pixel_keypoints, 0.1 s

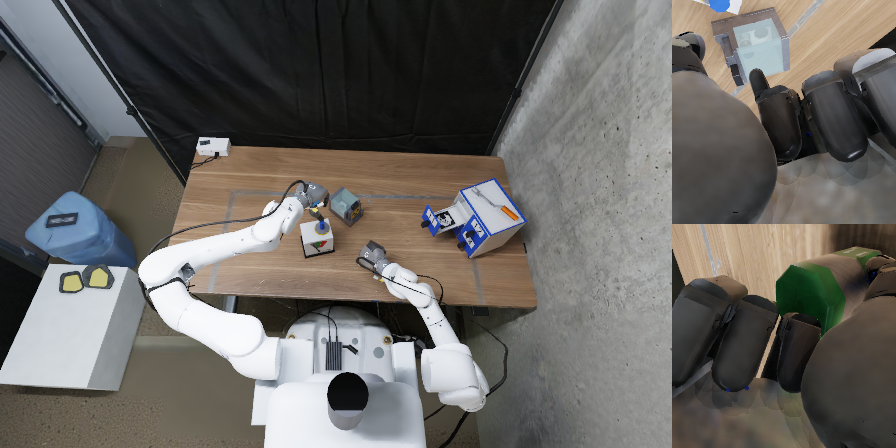R 153 137 1369, 41 5 91, 58 76 -30, 46, tips -62 -138 229, -59 -196 229, -27 -140 130, -8 -146 122, 9 -152 116. L -50 -42 1228, -1 48 88, 11 -87 48, 43, tips -63 146 219, -64 199 219, -28 152 127, -8 157 118, 9 162 111. Camera 1314, 1 -47 -88

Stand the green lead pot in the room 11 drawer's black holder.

R528549485538543482541550492 L485454500487469502485495498t500501500i500499500
